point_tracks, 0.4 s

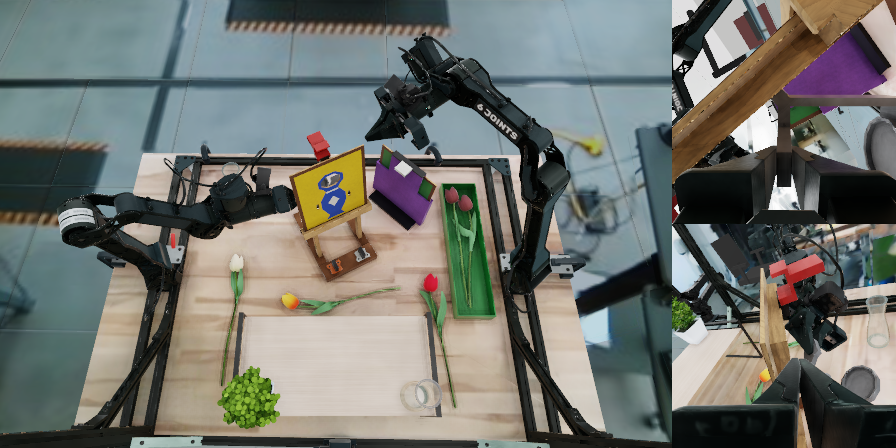R 75 -186 865, -84 54 10, -33 -64 70, 0. L -64 -73 960, 94 -26 20, -21 -2 98, 10. Camera 1040, 0 -42 -91
0: (419.4, 104.8, 0.853)
1: (372.9, 139.0, 0.858)
2: (369.3, 134.4, 0.872)
10: (259.1, 205.9, 0.937)
11: (308.0, 193.3, 0.975)
12: (309.8, 192.7, 0.946)

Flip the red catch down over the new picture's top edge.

0: (394.3, 108.8, 0.866)
1: (344.1, 134.8, 0.866)
2: (343.4, 133.9, 0.885)
10: (259.1, 205.8, 0.937)
11: (308.2, 193.1, 0.970)
12: (309.4, 192.7, 0.951)
